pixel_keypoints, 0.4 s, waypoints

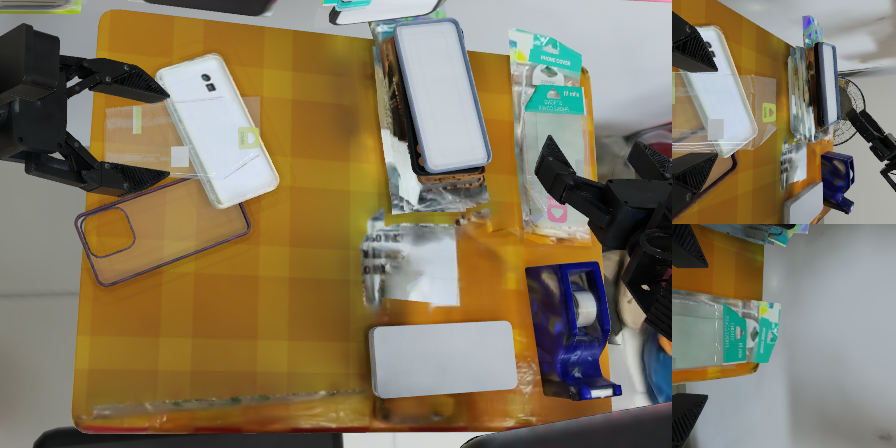R 277 -94 977, -19 -62 76, 96 3 27, 103. L -171 -85 853, 72 10 69, 4 98 -18, 74. Camera 903, 27 -20 -94

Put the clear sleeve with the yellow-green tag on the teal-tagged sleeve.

R792476492690381490784377491 L218344497334445498333313498
